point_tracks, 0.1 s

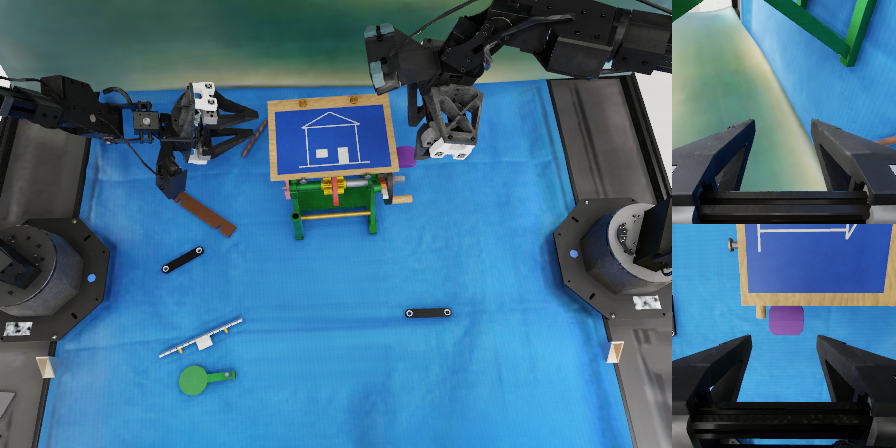R 111 -120 640, -27 39 88, -9 -92 38, 48. L -148 -163 778, 91 -6 40, -33 46 82, 42. Camera 771, 0 -36 -93
0: (461.6, 77.3, 0.534)
1: (421.3, 157.5, 0.627)
2: (413.4, 115.0, 0.653)
10: (170.9, 124.2, 0.730)
11: (244.0, 137.3, 0.803)
12: (250.5, 113.8, 0.752)

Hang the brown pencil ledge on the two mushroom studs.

0: (461.7, 75.5, 0.534)
1: (421.2, 156.2, 0.626)
2: (413.5, 112.8, 0.653)
10: (176.9, 118.8, 0.728)
11: (243.7, 129.8, 0.817)
12: (253.9, 105.4, 0.770)
